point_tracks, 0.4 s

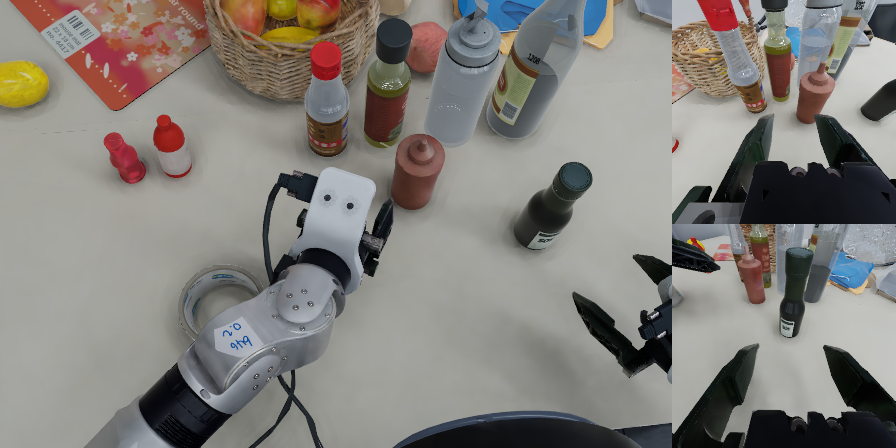R 260 56 610, -45 -56 70, 87 -46 19, 69. L 28 -28 632, 34 -62 71, 93 34 -14, 43. Camera 668, 0 -38 -93
0: (719.3, 375.5, 0.527)
1: (572.6, 305.9, 0.602)
2: (647.2, 261.1, 0.619)
10: (321.8, 278.3, 0.547)
11: (395.3, 206.2, 0.627)
12: (335.2, 184.6, 0.636)

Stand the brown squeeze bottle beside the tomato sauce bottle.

0: (719.3, 375.5, 0.527)
1: (572.2, 306.1, 0.602)
2: (647.5, 261.0, 0.619)
10: (333.9, 280.5, 0.543)
11: (412.0, 210.0, 0.621)
12: (352.5, 185.0, 0.631)
